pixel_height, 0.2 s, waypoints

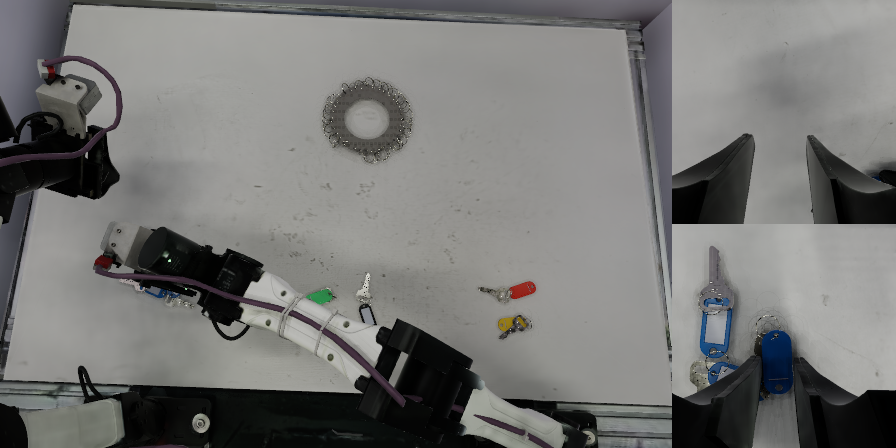R -269 743 98, -71 67 21, 28 -1 96, 23. L -363 648 236, 17 83 54, 95 0 -30, 41. Camera 767, 1 97 22, 100 -1 0

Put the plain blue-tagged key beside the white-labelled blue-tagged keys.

R164266031500501506514 L100170119500500500501
